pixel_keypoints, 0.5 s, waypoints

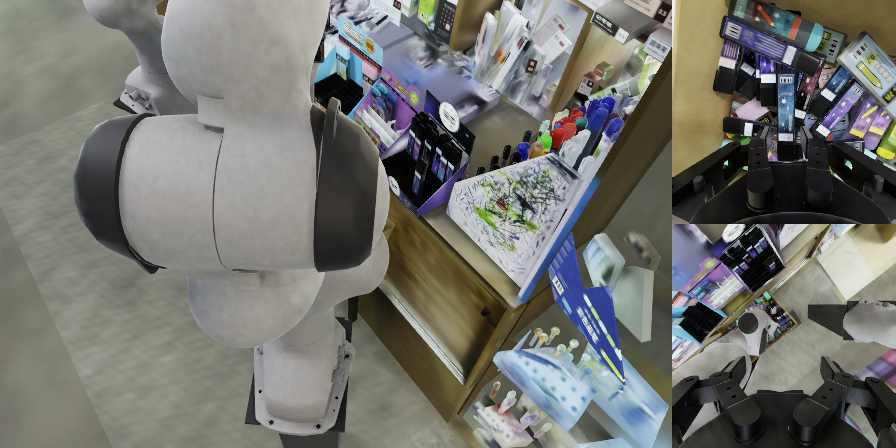R -24 -286 815, 1 61 80, -8 79 -60, 85. L -18 -6 1383, -3 61 79, -78 -50 36, 35. Camera 925, 0 -58 -81

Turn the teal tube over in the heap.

R482125500 L494461515484496515502513513
